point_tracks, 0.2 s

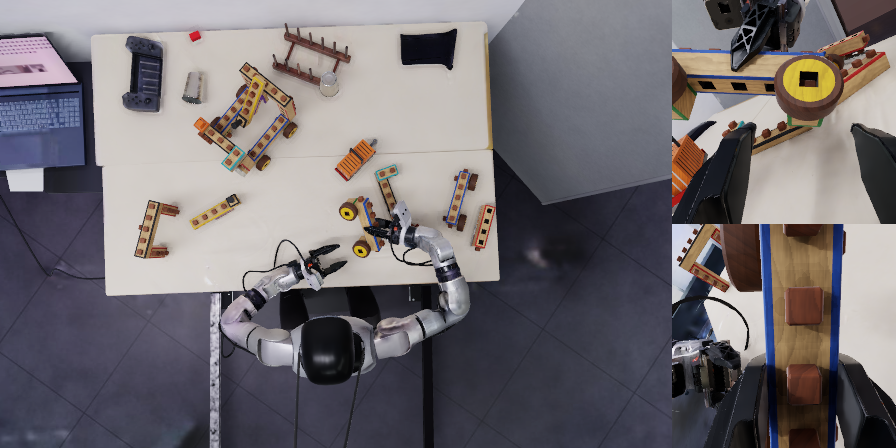R 94 3 1369, -91 -22 36, 42 -57 71, 31. L 11 88 1400, 92 -38 -7, 37 80 47, 52. Camera 1505, 0 -5 -100
0: (411.2, 235.3, 1.326)
1: (366.3, 230.6, 1.351)
2: (373.1, 220.1, 1.387)
10: (301.1, 270.7, 1.409)
11: (344.4, 264.5, 1.417)
12: (335.0, 244.9, 1.383)

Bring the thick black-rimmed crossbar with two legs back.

0: (411.2, 235.3, 1.326)
1: (368.4, 227.3, 1.362)
2: (371.1, 223.2, 1.376)
10: (285.3, 282.5, 1.404)
11: (325.0, 263.9, 1.400)
12: (308.4, 248.1, 1.370)
